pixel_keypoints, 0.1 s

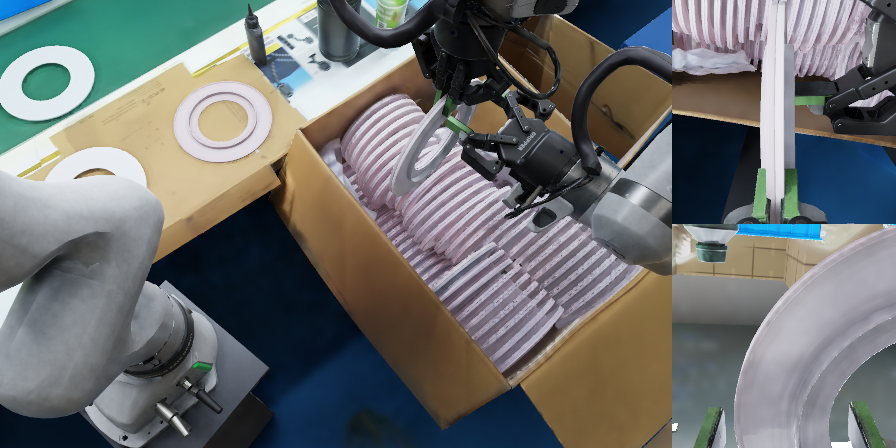R 192 -173 753, -73 -62 29, -68 71 -18, 71. L 143 -158 664, 0 41 91, 73 62 -28, 10. Camera 863, 0 -42 -91

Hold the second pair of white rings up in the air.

R697393507640303501619339511 L632213500616324502604311498
